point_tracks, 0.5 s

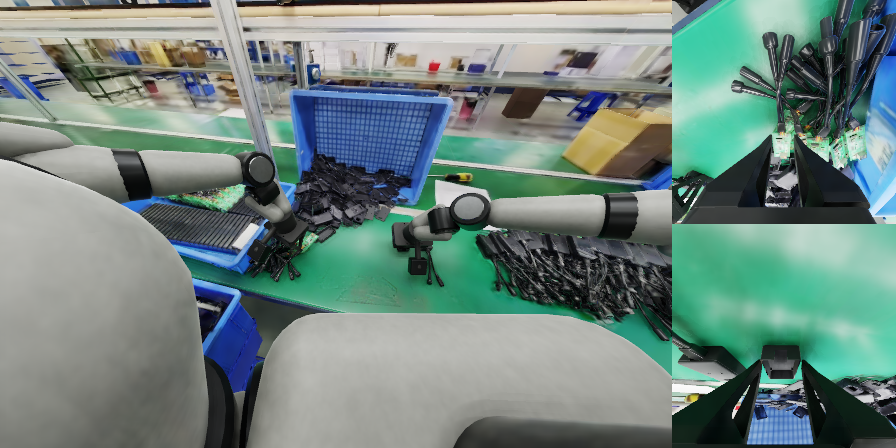R 210 55 599, -1 32 95, -100 0 -1, 48. L -118 58 541, 9 62 78, -82 -39 41, 27. Base. Camera 482, 0 -70 -72
0: (417.6, 230.5, 0.485)
1: (412.5, 241.3, 0.599)
2: (391.3, 241.3, 0.599)
10: (281.8, 217.1, 0.448)
11: (289.1, 240.6, 0.551)
12: (301.0, 247.7, 0.532)
base: (0.000, 0.000, 0.000)

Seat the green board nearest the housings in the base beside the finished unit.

0: (419.7, 228.7, 0.473)
1: (414.7, 239.9, 0.587)
2: (391.7, 239.9, 0.587)
10: (285.0, 223.2, 0.463)
11: (291.8, 245.4, 0.565)
12: (303.3, 252.3, 0.546)
